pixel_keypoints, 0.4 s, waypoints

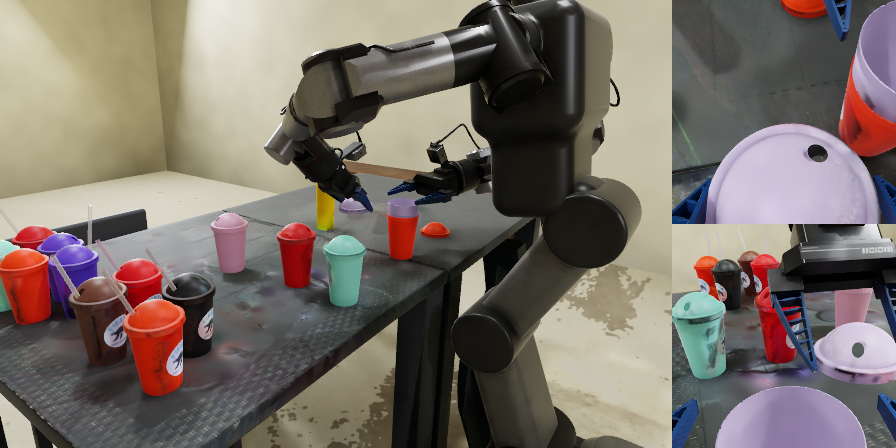R 174 -67 1218, -84 29 -47, -54 -26 80, 100. L 52 -47 1226, 54 50 68, 68 22 -70, 85. Camera 459, 1 -95 -30

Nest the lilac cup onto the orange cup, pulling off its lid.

R603443501585469498553453503 L487483534516525552497518522
